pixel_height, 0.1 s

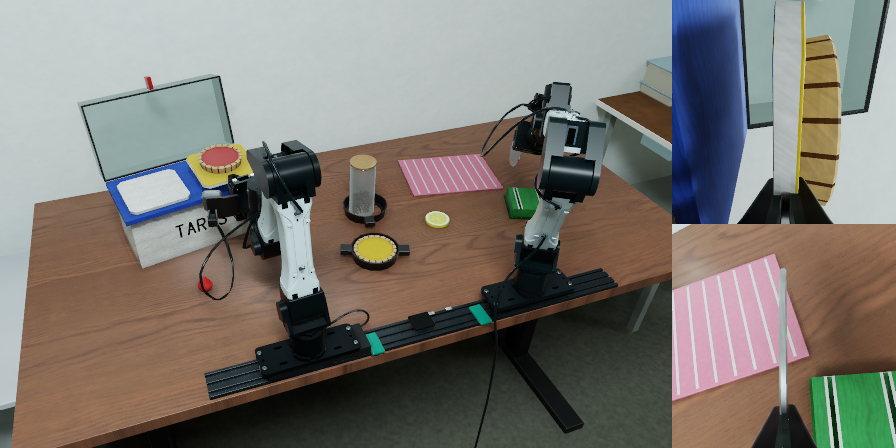R 469 720 1265, -3 63 77, 98 18 -10, 3. L -235 733 1124, -50 -5 87, 2 -100 -5, 8. Camera 922, 0 61 79, 100 0 0

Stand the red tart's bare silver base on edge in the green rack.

R545161169491494480497 L233186172495498497492
